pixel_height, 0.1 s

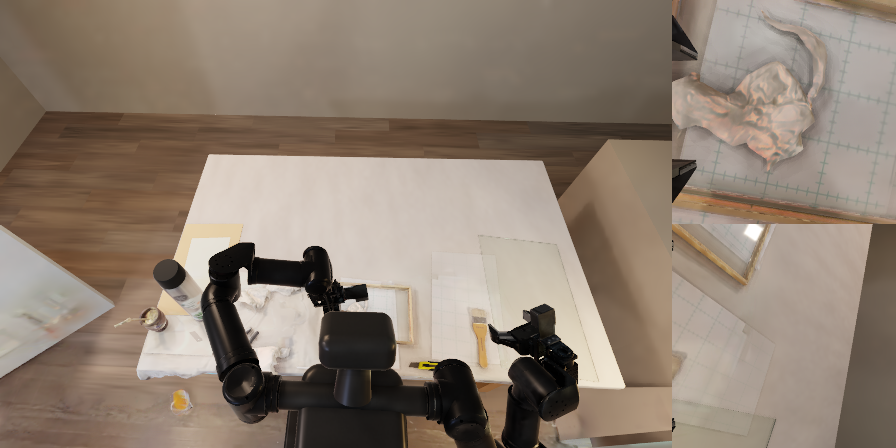R 466 1013 340, -27 59 76, 94 -1 34, 107. L -14 1228 433, 17 99 1, 10 -1 -99, 74. Camera 1270, -1 83 55, 100 1 0

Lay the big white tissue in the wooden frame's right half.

L328314077501500498501
